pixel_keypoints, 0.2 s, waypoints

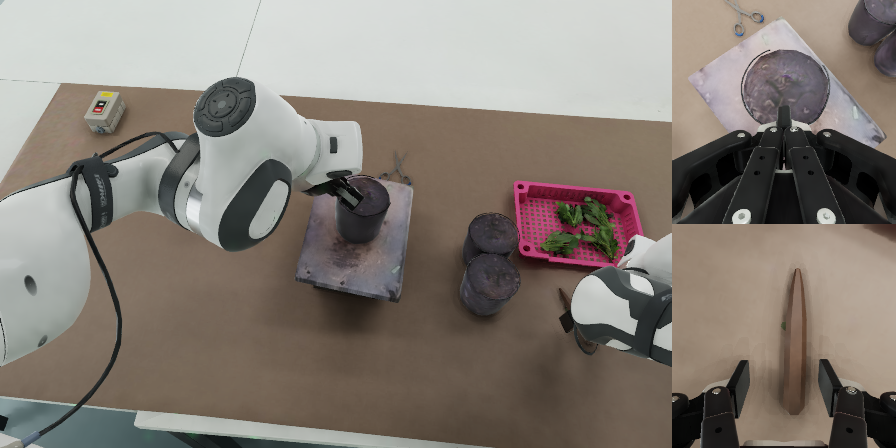R 449 180 882, -5 45 89, 96 -22 16, 56. L 18 -53 787, 38 19 91, 66 63 -41, 0. Camera 864, -1 -55 -84

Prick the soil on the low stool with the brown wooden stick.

R780622507726660507765643505 L483419503518459501508445503
